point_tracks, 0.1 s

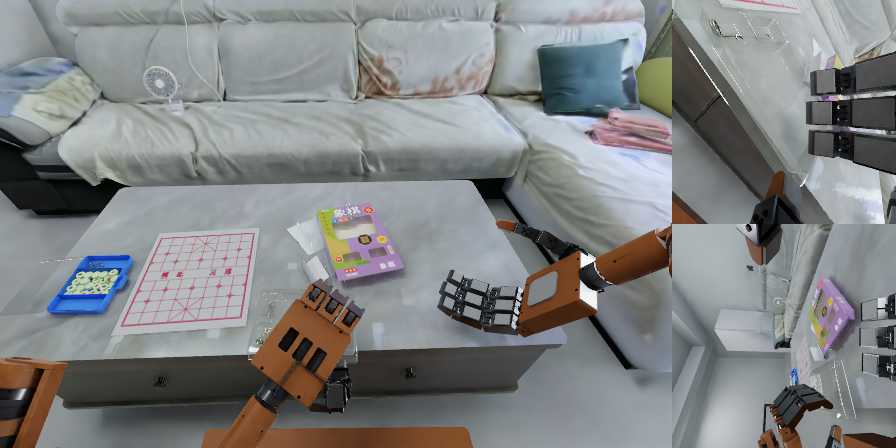R 311 46 655, -69 -72 12, 72 -69 -4, 114, tips -128 -30 147, -226 -162 112, -204 -195 108, -176 -221 95. L 2 256 656, 0 55 84, -21 -82 54, 43, tips -133 61 128, -137 109 128, -111 135 127, -88 160 116. Base. Camera 681, 0 -74 -67
0: (532.3, 289.9, 0.641)
1: (463.8, 268.8, 0.658)
2: (512.2, 223.7, 0.653)
3: (-0.128, -0.030, 0.147)
4: (-0.226, -0.162, 0.112)
5: (-0.204, -0.195, 0.108)
6: (-0.176, -0.221, 0.095)
10: (336.9, 333.6, 0.555)
11: (333.8, 333.6, 0.672)
12: (340.2, 364.9, 0.639)
13: (-0.133, 0.061, 0.128)
14: (-0.137, 0.109, 0.128)
15: (-0.111, 0.135, 0.127)
16: (-0.088, 0.160, 0.116)
base: (0.000, 0.000, 0.000)

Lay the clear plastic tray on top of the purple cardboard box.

0: (532.3, 290.0, 0.641)
1: (463.8, 269.0, 0.659)
2: (512.2, 223.8, 0.653)
4: (-0.225, -0.162, 0.112)
5: (-0.203, -0.194, 0.109)
10: (337.3, 336.4, 0.562)
11: (334.2, 336.2, 0.679)
12: (340.5, 366.7, 0.646)
13: (-0.132, 0.061, 0.128)
14: (-0.136, 0.109, 0.128)
15: (-0.111, 0.134, 0.127)
